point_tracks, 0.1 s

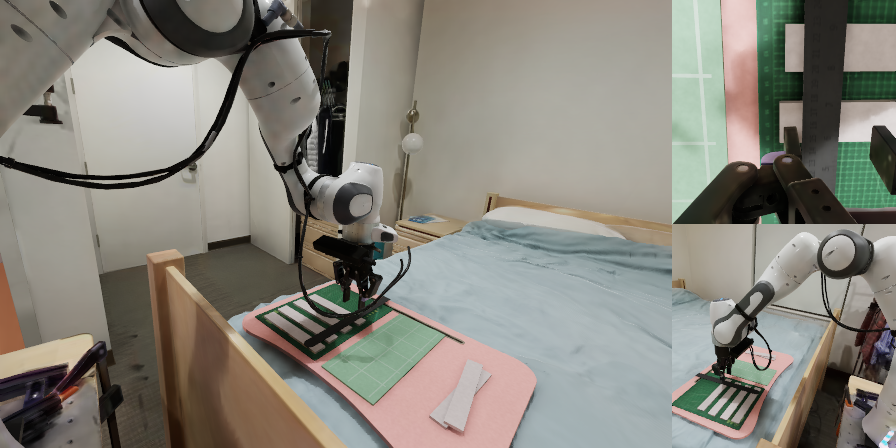R 46 197 755, -7 96 26, -74 -22 63, 45. Camera 458, 7 -96 -26
0: (357.8, 257.4, 0.724)
1: (364.1, 306.4, 0.735)
2: (344.2, 296.5, 0.776)

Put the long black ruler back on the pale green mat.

0: (357.3, 268.3, 0.730)
1: (363.8, 316.8, 0.741)
2: (343.9, 306.5, 0.782)
